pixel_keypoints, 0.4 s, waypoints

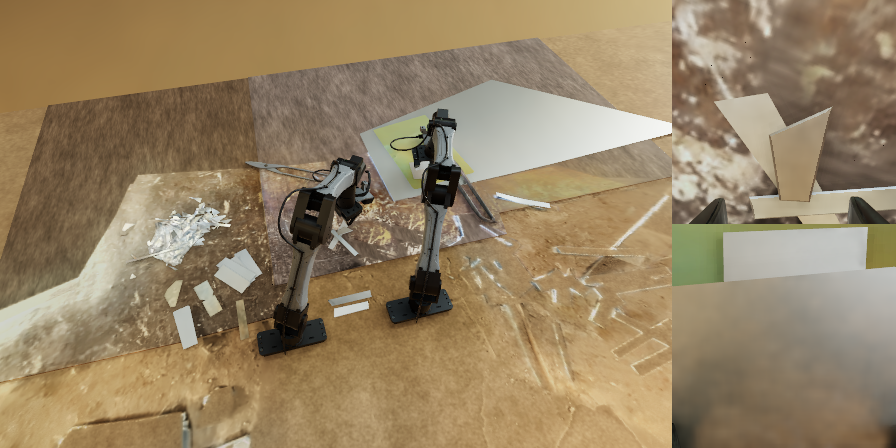R 342 -229 1491, -4 35 94, 99 -9 8, 79. L 33 -21 1351, 0 57 82, 59 66 -46, 44. Camera 1130, 0 -60 -80

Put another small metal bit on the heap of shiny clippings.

R598386500577412500601409500 L510476529515519524503497528
